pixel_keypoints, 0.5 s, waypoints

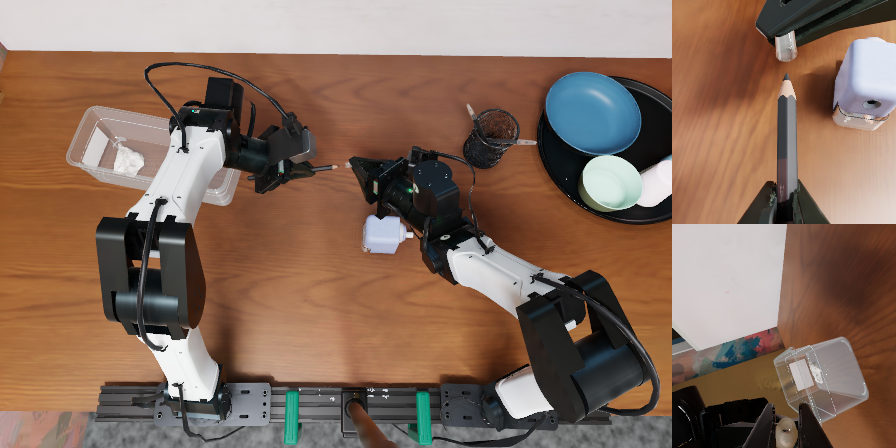R 36 -104 810, -67 -54 50, 6 64 76, 9. L -50 -93 820, 78 16 61, 9 93 -36, 6. Camera 895, 1 -33 -94

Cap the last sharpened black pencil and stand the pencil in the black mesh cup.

R571464503520407507521420499 L424392494485424491484409489
